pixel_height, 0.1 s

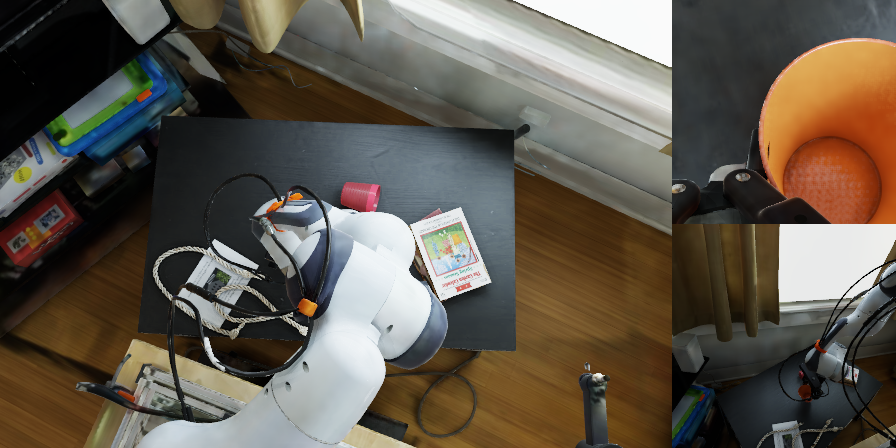R -100 1411 247, -35 93 11, 33 1 94, 73. Camera 1485, -1 98 20, 100 2 0

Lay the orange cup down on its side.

R302242085492498472460
